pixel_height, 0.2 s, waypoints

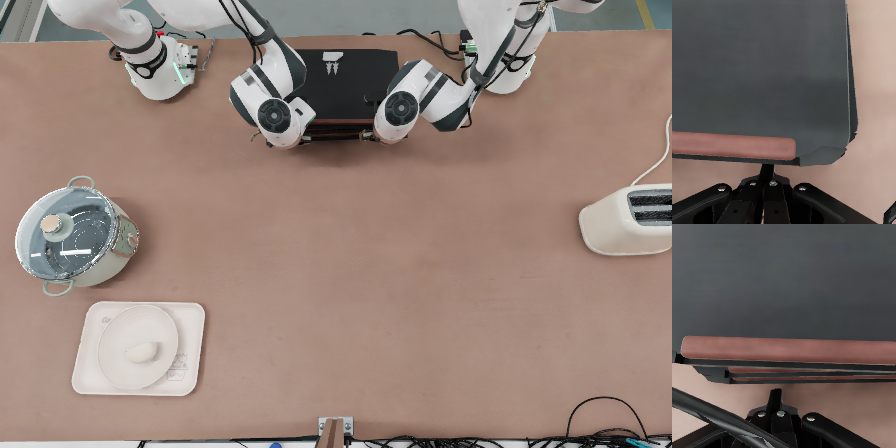R -149 1030 624, -1 93 37, 100 0 4, 0. L 116 1027 636, -1 93 38, 100 0 4, 1. Camera 1052, -2 94 34, 100 2 0

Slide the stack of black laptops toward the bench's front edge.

R290140021500501501500 L381137020500501501499
